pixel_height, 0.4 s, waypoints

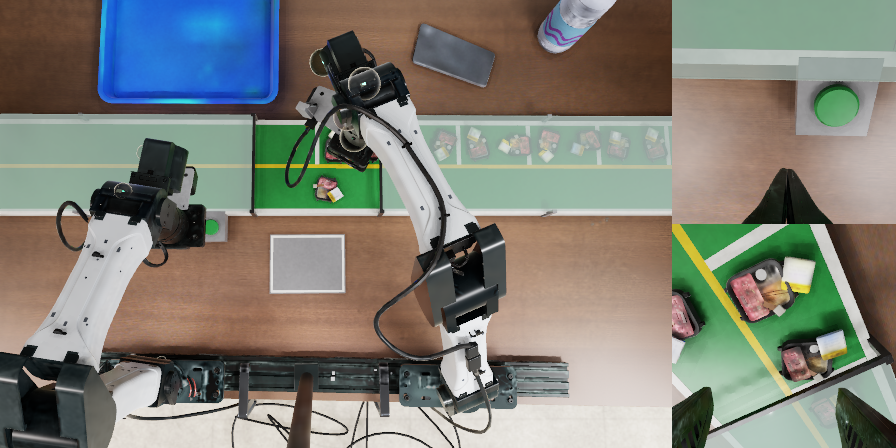R 55 880 246, 0 100 3, 50 -2 87, 58. L -233 907 97, 0 100 -3, 100 0 0, 0. Camera 998, 2 99 12, 100 -2 0

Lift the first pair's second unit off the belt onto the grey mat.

R362148101495510498501 L185233091
